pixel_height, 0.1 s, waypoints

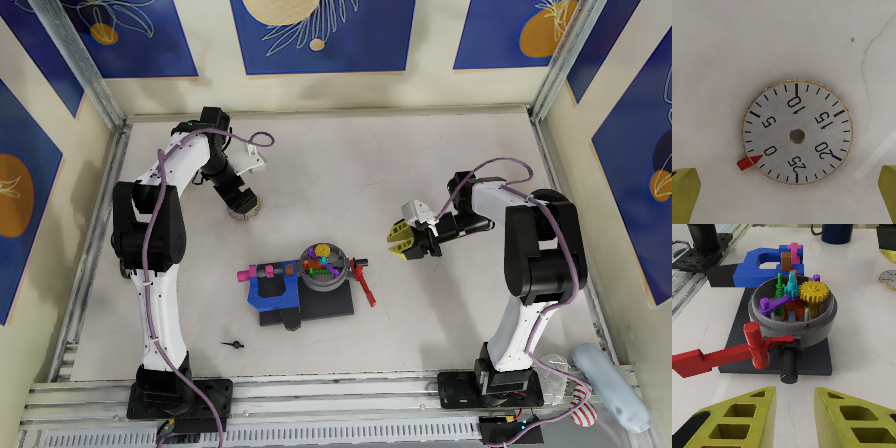R 109 853 453, -92 35 -15, -16 1 99, 18. L -248 918 631, 15 98 14, 61 2 -80, 92. Camera 977, -1 86 51, 100 1 0

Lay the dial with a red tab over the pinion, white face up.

R393245124500502499499 L237193057500499500501
